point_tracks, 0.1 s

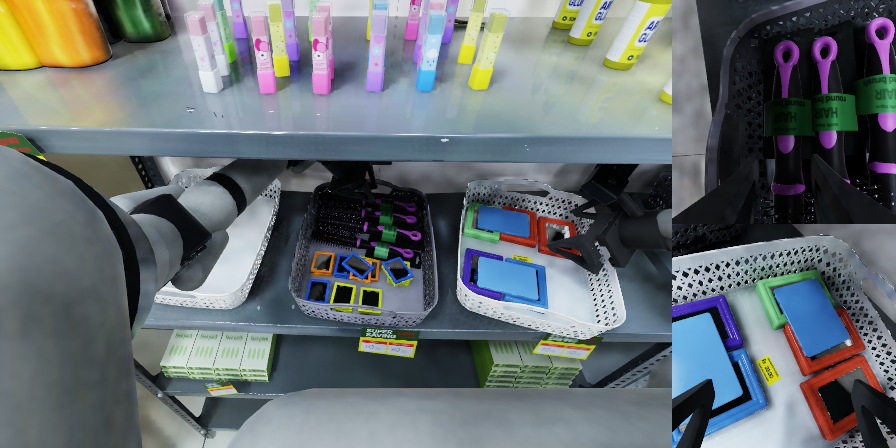R 400 10 574, -37 1 93, 69 -67 29, 86. L 76 -70 726, 63 50 59, -20 84 -50, 33. Base. Camera 547, 0 -70 -72
0: (655.6, 230.0, 0.462)
1: (552.2, 250.9, 0.558)
2: (582.2, 209.5, 0.589)
10: (336.3, 158.1, 0.655)
11: (368.8, 201.9, 0.713)
12: (372.5, 182.8, 0.740)
base: (0.000, 0.000, 0.000)

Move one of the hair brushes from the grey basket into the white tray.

0: (655.6, 230.0, 0.462)
1: (552.0, 251.2, 0.558)
2: (582.2, 209.3, 0.589)
10: (336.4, 162.9, 0.675)
11: (367.7, 206.8, 0.729)
12: (370.7, 188.4, 0.760)
